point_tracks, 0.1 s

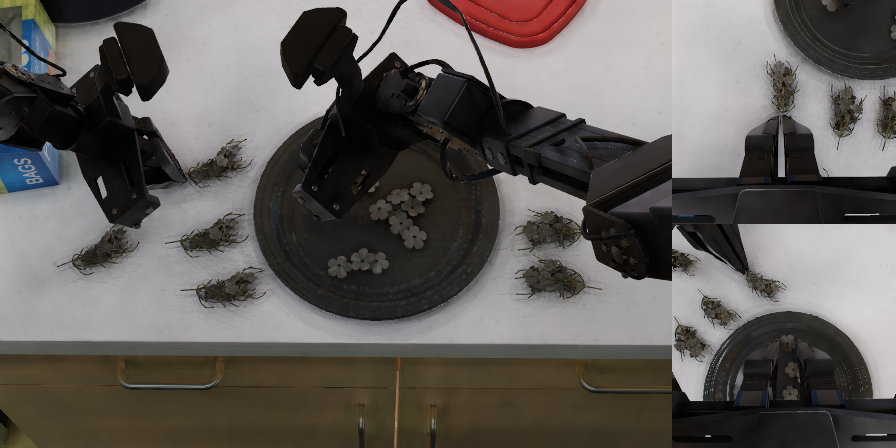R -19 -60 947, -48 9 87, 51 -78 36, 18. L -151 -46 985, 54 21 81, 37 81 -46, 3. Camera 852, -4 -48 -88
0: (384.0, 135.9, 0.842)
1: (304.2, 173.7, 0.940)
2: (326.0, 141.6, 0.954)
10: (80.9, 139.0, 0.887)
11: (178.8, 184.6, 0.980)
12: (171.5, 165.0, 0.990)

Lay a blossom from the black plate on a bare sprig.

0: (329.6, 127.3, 0.837)
1: (252.6, 152.6, 0.936)
2: (273.5, 126.6, 0.947)
10: (80.9, 138.9, 0.887)
11: (178.3, 183.2, 0.981)
12: (172.0, 166.4, 0.990)
